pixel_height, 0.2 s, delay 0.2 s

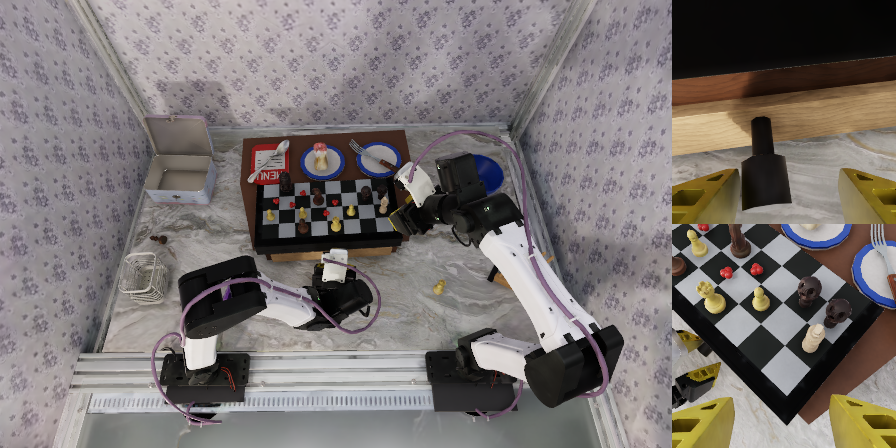R 136 721 454, -50 72 47, 69 0 73, 46. L -9 938 415, 8 51 86, 100 -2 -8, 47. Camera 974, -1 86 50, 100 1 0

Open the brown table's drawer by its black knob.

R403209253 L334267034501498502499
